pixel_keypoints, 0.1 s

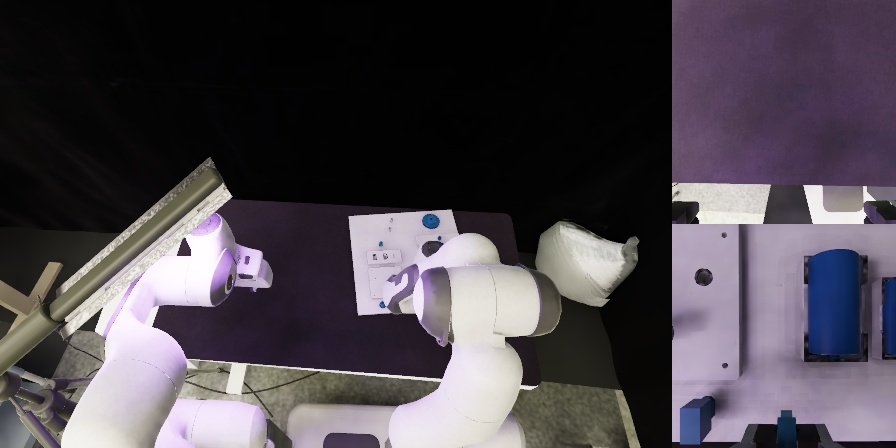R 258 224 1240, 3 56 83, 100 -6 1, 8. L -253 157 1003, 1 56 83, 100 5 -5, 78. Camera 1215, -3 -56 -83

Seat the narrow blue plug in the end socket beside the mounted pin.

R588582498579608498585608498
